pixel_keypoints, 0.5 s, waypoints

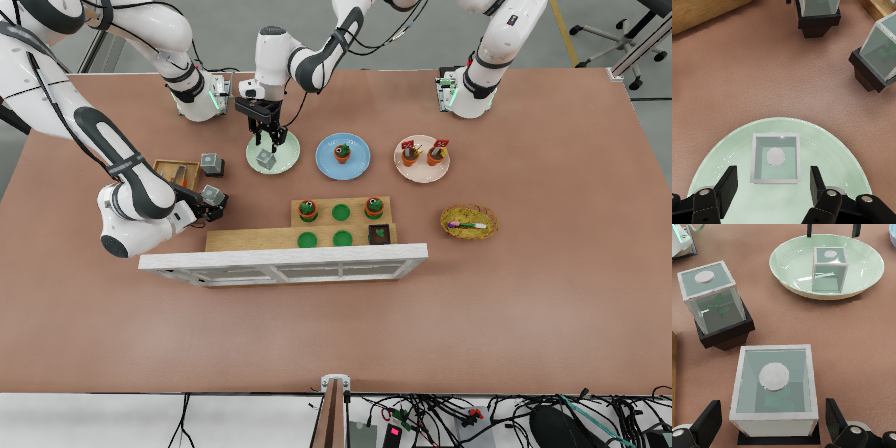R -416 -81 974, 29 -39 87, 92 37 -14, 86. L -244 -270 1004, -23 70 68, -87 -46 18, 64. Camera 935, -2 -33 -94

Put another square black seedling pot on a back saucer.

R354486505368459503392475504 L433336499421378500441393499
